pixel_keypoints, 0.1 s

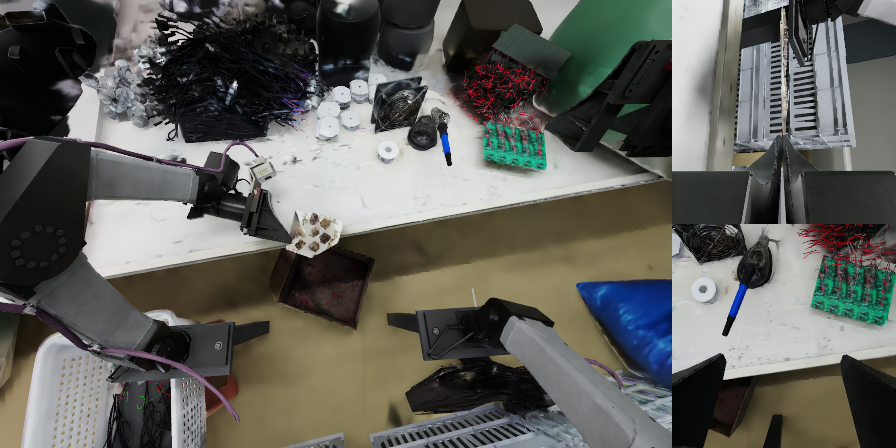R 334 -136 315, -5 -62 78, 100 -3 4, 87. L -107 27 521, 97 23 7, 7 0 -100, 0. Camera 551, 2 -33 -94

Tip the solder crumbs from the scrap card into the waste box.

R860402499 L397497487453518496454516483
